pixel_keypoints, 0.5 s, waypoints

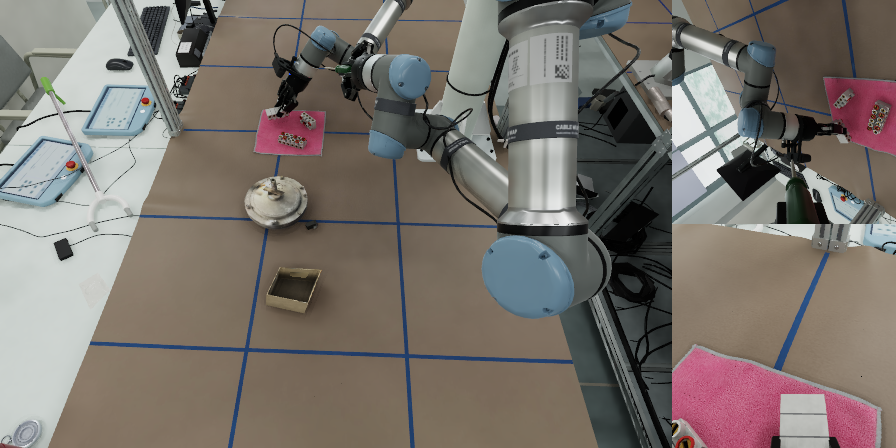R -208 -411 1467, -56 62 55, -30 -77 56, 37. L 24 -382 1003, -37 -37 85, -33 91 25, 23. Camera 1002, 0 -58 -81

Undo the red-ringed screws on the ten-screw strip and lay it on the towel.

R461300513445342520443336506 L531274500509277497511265503
